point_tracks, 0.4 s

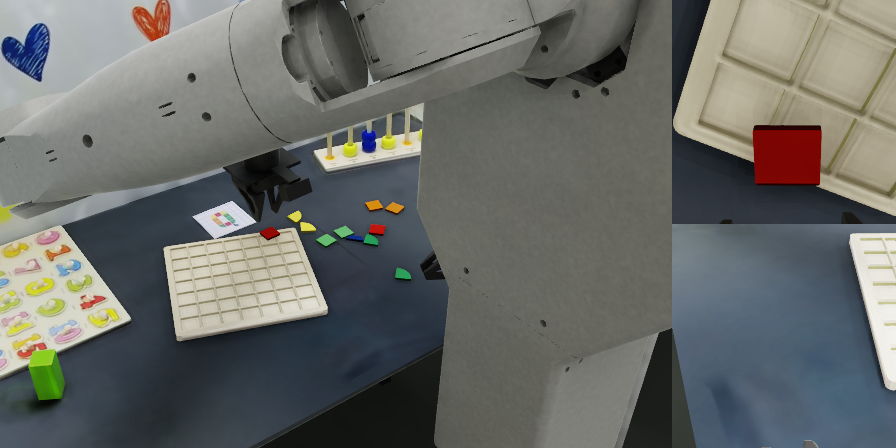R 127 60 1054, -91 42 -1, -26 -55 79, 10. L -114 -23 1278, 1 81 59, -79 37 -49, 33. Camera 779, 0 -81 -58
0: (512.8, 231.1, 1.054)
1: (435.3, 275.5, 1.042)
2: (427.2, 262.1, 1.065)
10: (260.5, 145.9, 1.207)
11: (251.6, 216.1, 1.265)
12: (279.0, 204.1, 1.291)

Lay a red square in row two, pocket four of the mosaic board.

0: (512.8, 231.0, 1.054)
1: (435.4, 275.6, 1.042)
2: (427.3, 262.0, 1.066)
10: (260.7, 150.4, 1.209)
11: (251.7, 220.2, 1.268)
12: (279.5, 207.8, 1.294)
